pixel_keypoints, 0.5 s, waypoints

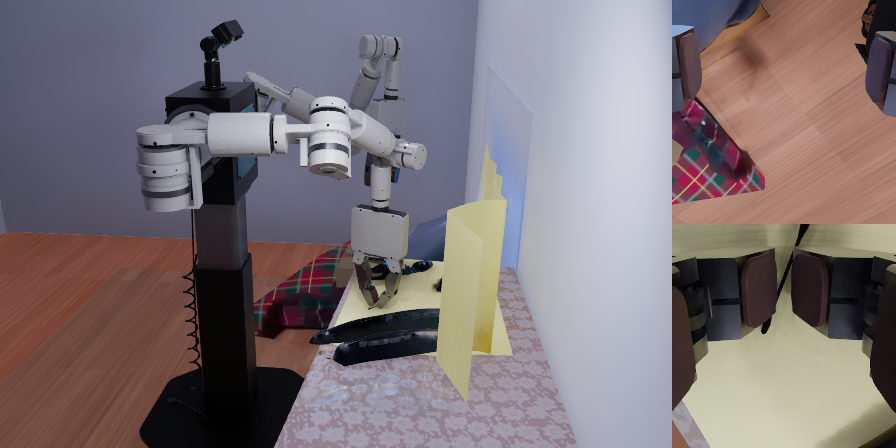R 117 225 1888, 0 94 34, 85 18 -50, 20. L 156 -146 2291, -8 95 31, -71 16 -68, 102. Camera 866, 0 -94 -34

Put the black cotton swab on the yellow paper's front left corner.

R533559506528614505537618507 L549386500
